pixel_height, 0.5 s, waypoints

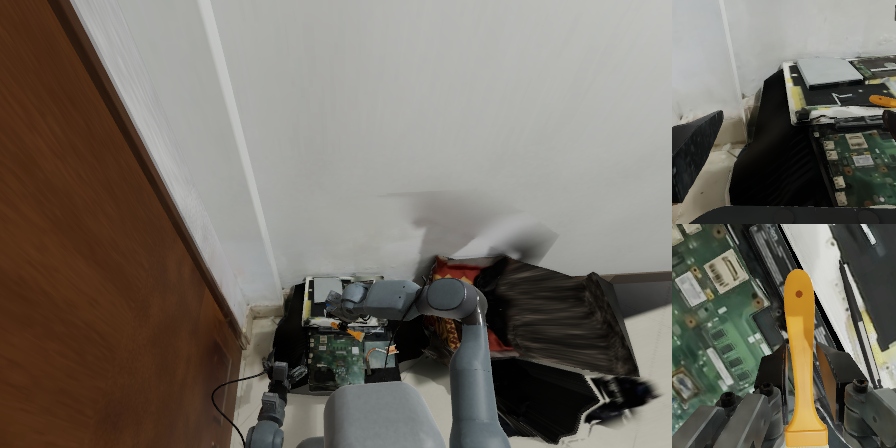R 11 1260 582, -13 98 12, 42 -6 90, 21. L -173 1161 460, 11 26 96, 99 0 -12, 101. Camera 1542, -1 75 67, 100 1 0

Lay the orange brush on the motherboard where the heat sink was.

R331344272501508501490
